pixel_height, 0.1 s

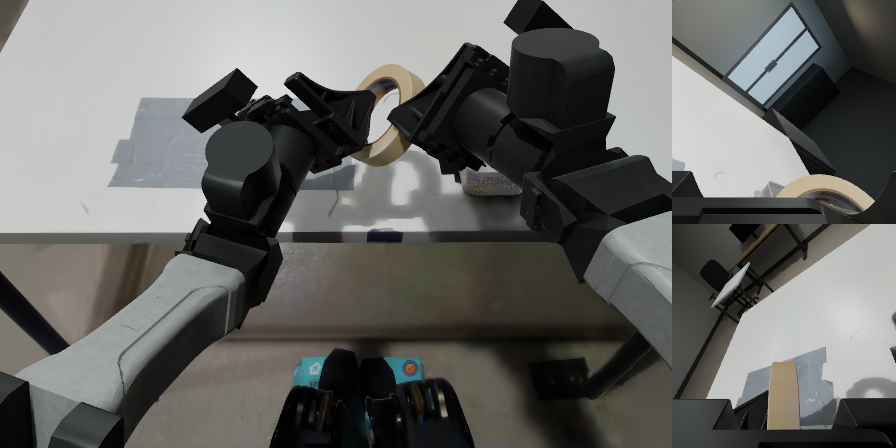R 65 416 426, -41 30 86, 75 65 13, 21. L 11 444 479, 37 -10 92, 63 -70 -33, 56. Camera 611, -1 81 58, 100 1 0

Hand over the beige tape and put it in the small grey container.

R404123196500500500479 L347116159497500501499
